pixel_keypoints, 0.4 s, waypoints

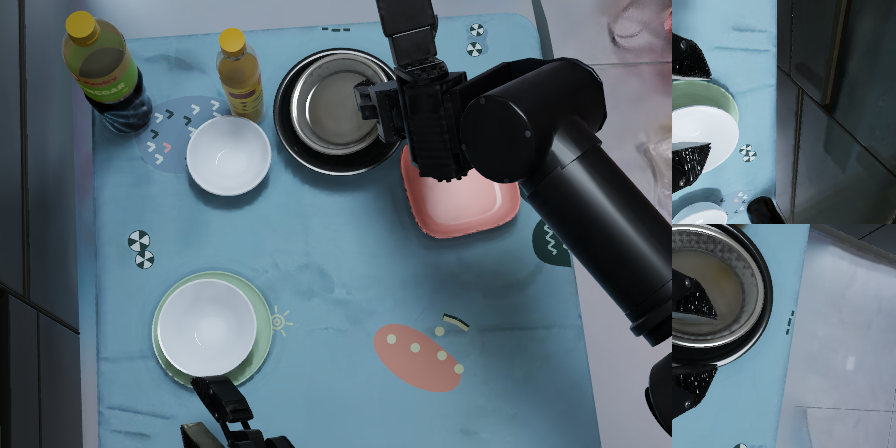R 58 -157 1143, -15 -28 95, 97 -25 8, 8. L -142 188 1040, -52 -40 75, 23 -92 -33, 19. Camera 1158, 0 -25 -97

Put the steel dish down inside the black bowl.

R573329513542306513558300512 L416865500367743499359797501
